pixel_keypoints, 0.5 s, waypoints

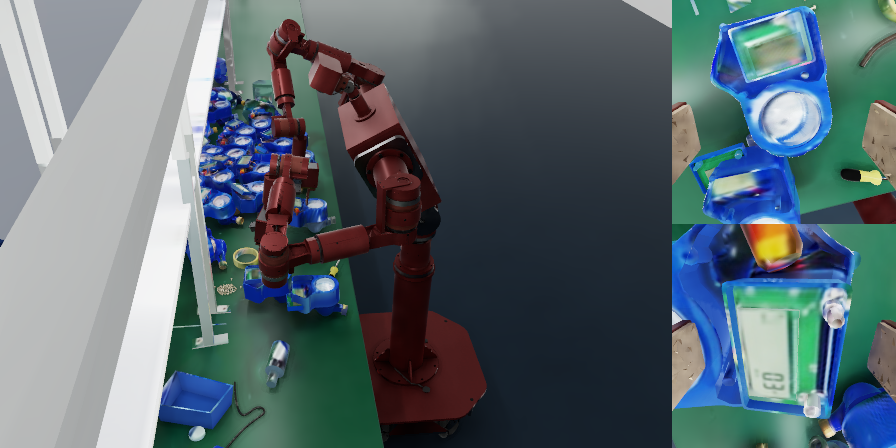R -143 -82 2194, -10 82 56, -99 -3 -14, 74. L -202 68 1835, -13 80 58, 18 -56 81, 74. Base. Head 0 65. Camera 1301, 0 -83 -56

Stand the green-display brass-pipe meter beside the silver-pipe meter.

R455399493467445495437446490 L434485500435520502427550498 B500500500 E500500
